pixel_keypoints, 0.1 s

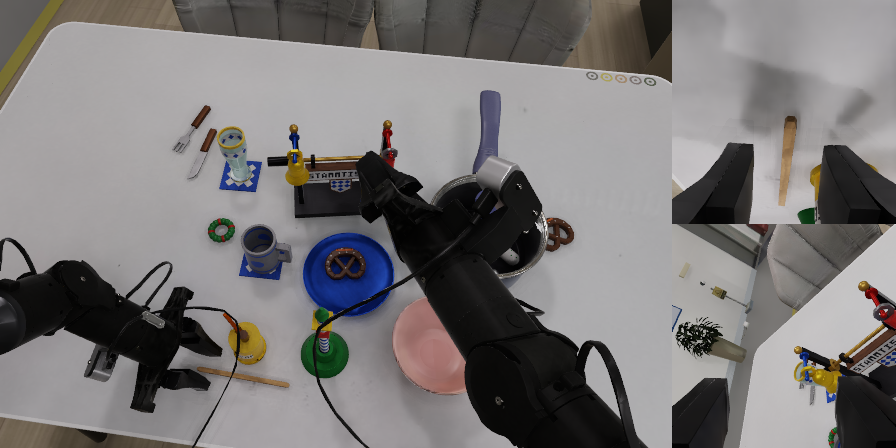R 52 -38 488, -36 -66 66, 55 42 72, 50. L -176 191 667, 50 52 69, 16 -84 52, 30. Camera 698, 0 -50 -87

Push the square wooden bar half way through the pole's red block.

R616575500536417503568464497 L308663512380686512368745508
